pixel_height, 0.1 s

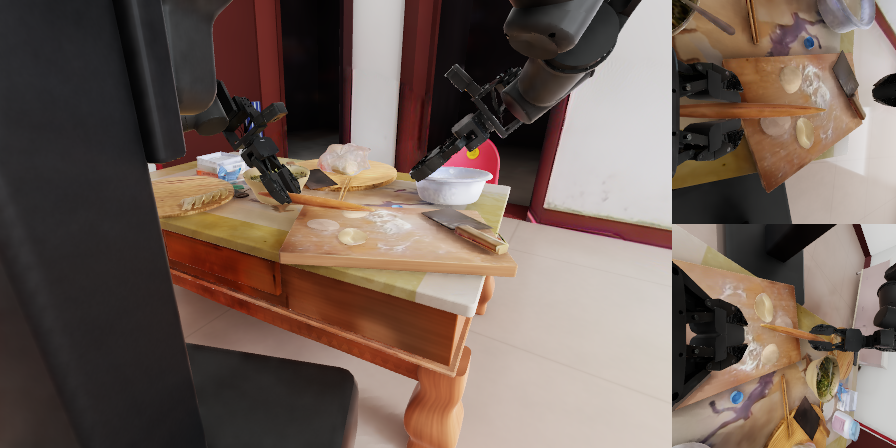R 183 202 775, -71 68 17, 23 -1 97, 0. L -114 285 855, 57 79 -23, -38 1 -92, 25. Camera 363, 0 39 92, 100 0 0

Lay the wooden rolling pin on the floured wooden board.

R412176156500502502500 L301203066500499500476
